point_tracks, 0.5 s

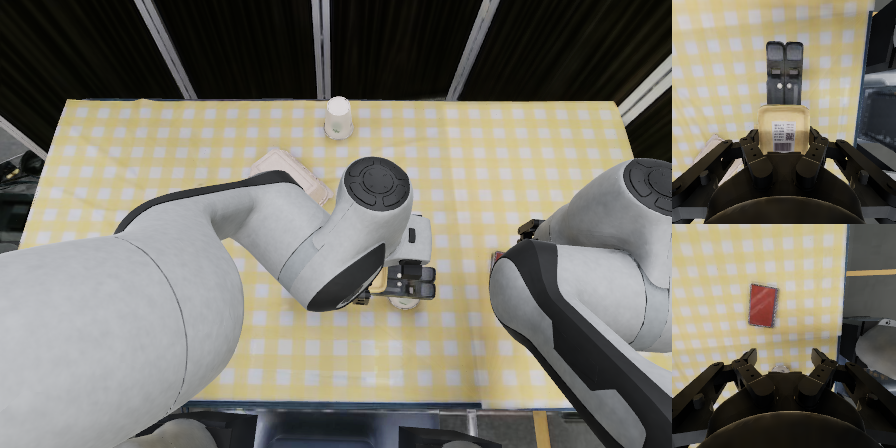R 297 92 677, 0 39 92, -9 92 -39, 85. L 44 82 730, 0 38 92, -8 92 -38, 70. Camera 841, -1 -38 -92
0: (554.1, 257.6, 0.567)
1: (516.3, 250.3, 0.698)
2: (521.5, 313.1, 0.657)
10: (365.2, 248.5, 0.619)
11: (359.5, 296.4, 0.713)
12: (362.4, 246.7, 0.747)

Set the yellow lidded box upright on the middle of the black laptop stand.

0: (554.1, 257.6, 0.567)
1: (516.3, 250.4, 0.698)
2: (521.5, 312.9, 0.657)
10: (366.6, 242.0, 0.595)
11: (360.2, 296.8, 0.686)
12: (363.6, 237.2, 0.726)
